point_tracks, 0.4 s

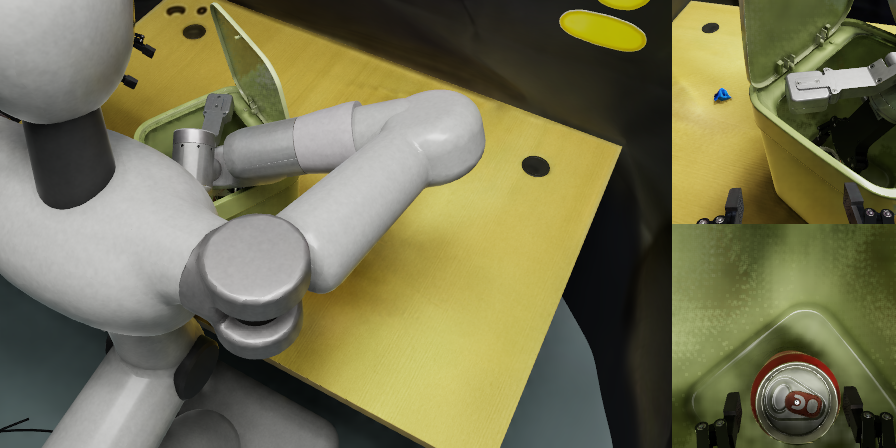R -197 -57 1169, 2 11 99, 100 3 -2, 69. L -322 -258 1047, 85 44 30, -21 80 -57, 68. Camera 1049, 0 -58 -82
0: (213.2, 180.6, 1.050)
1: (202.3, 191.9, 1.170)
2: (251.6, 193.2, 1.168)
10: (64.9, 25.4, 1.011)
11: (126.3, 83.1, 1.022)
12: (147.4, 47.2, 1.072)

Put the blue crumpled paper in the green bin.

0: (210.0, 164.8, 1.025)
1: (195.6, 175.4, 1.144)
2: (247.0, 172.4, 1.146)
10: (64.8, 25.6, 1.011)
11: (126.0, 83.7, 1.021)
12: (147.6, 46.9, 1.073)
